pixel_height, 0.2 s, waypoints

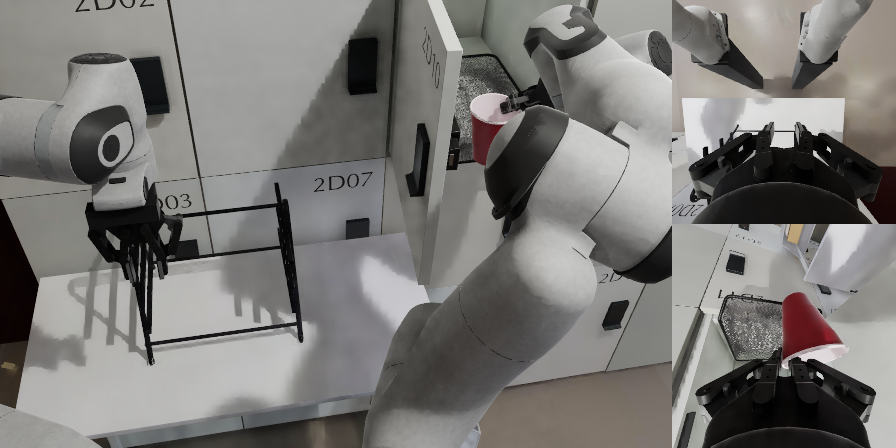R 330 700 1081, -43 67 61, -87 -13 -47, 9. L -287 744 703, 2 99 -16, -98 -1 -18, 36. Camera 1063, 0 68 73, 100 0 0

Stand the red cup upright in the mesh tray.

R512097371500505501491 L146269319500500500501
